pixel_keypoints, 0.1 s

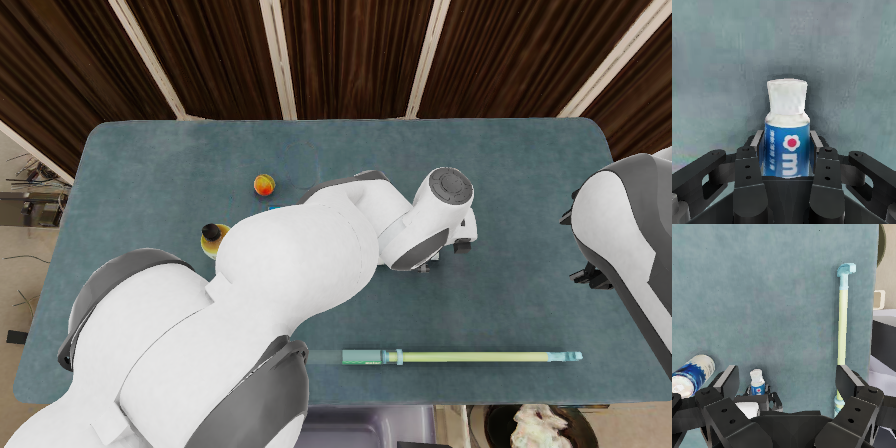R 366 38 586, -1 39 92, -6 92 -39, 85. L 179 67 874, 2 38 92, 2 92 -38, 38. Camera 859, -1 -38 -93

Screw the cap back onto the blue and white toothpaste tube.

R804501481741499485755597484 L588516505578549514577537497
